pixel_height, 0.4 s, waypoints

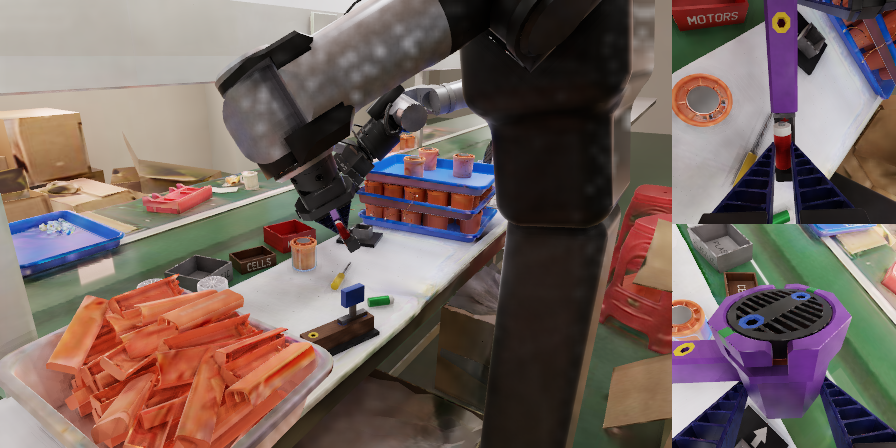R -40 324 1093, -73 68 -10, -37 -26 89, 68. L 7 333 906, 28 81 51, 87 -44 23, 17. Camera 439, 0 34 94, 100 1 0

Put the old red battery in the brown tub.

R321197115501500500458 L305216124500479515483
